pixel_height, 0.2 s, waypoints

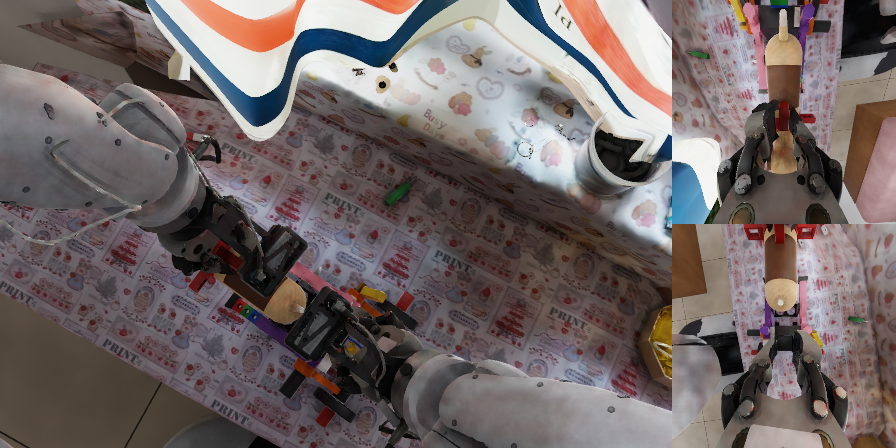R 4 844 70, -53 75 39, 59 -1 81, 21. L -122 831 154, 26 94 -20, -59 -1 -81, 13. Camera 1030, 0 97 23, 100 0 0

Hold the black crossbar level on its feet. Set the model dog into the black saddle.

R338334187500500501479 L232259194500500500487
